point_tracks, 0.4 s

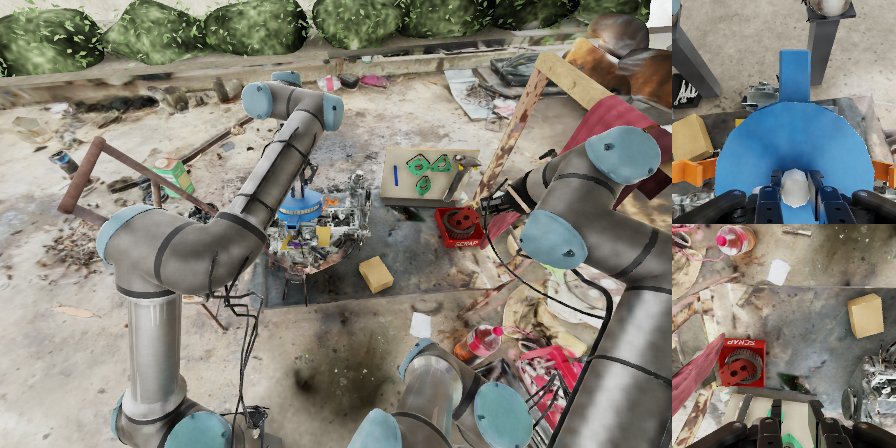R 361 -31 671, -3 19 98, -99 9 -5, 25. L -114 -94 872, 3 89 46, -100 1 6, 25. Camera 924, -2 -63 -77
0: (526.3, 196.0, 0.553)
1: (500.9, 209.7, 0.672)
2: (482.0, 211.4, 0.670)
10: (294.3, 153.0, 0.817)
11: (290.9, 192.9, 0.874)
12: (305.6, 192.7, 0.871)

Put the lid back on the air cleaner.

0: (526.3, 196.0, 0.553)
1: (500.7, 209.7, 0.672)
2: (482.1, 211.4, 0.670)
10: (293.9, 153.1, 0.816)
11: (288.2, 193.0, 0.873)
12: (307.8, 192.8, 0.869)
